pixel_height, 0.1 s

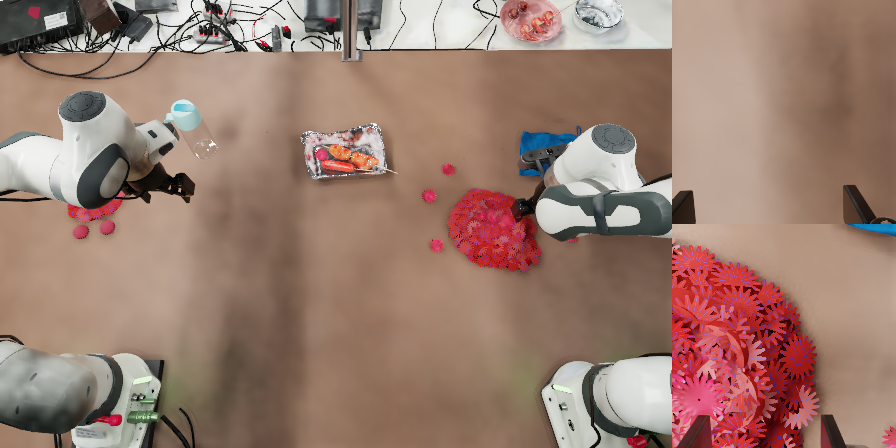R 455 988 403, 0 100 0, 98 0 19, 67. L -404 888 410, 0 100 0, 100 0 -1, 87. Camera 1070, -2 93 36, 100 2 0

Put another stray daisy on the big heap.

R555223072499515500509 L169199182500500500501
